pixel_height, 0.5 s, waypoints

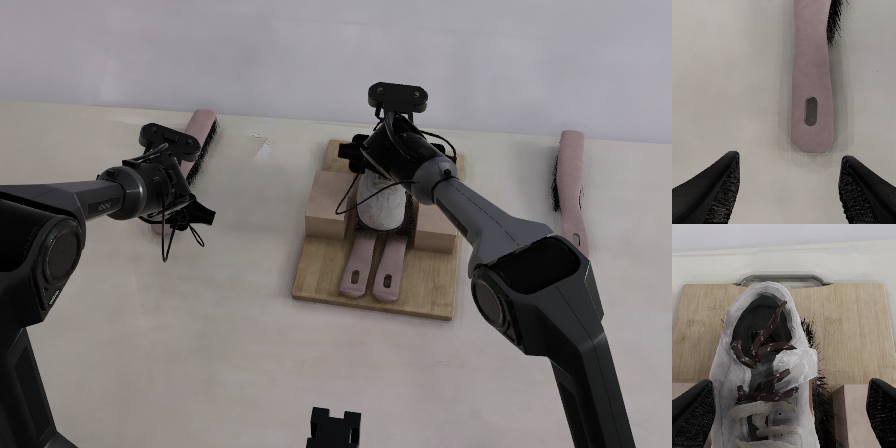R 92 758 749, 9 76 64, 99 2 -16, 82. L -266 783 681, -27 80 54, 92 37 -9, 53. Camera 885, 0 77 64, 100 0 0

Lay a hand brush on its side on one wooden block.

R492190108476508470477 L176200061500503514499
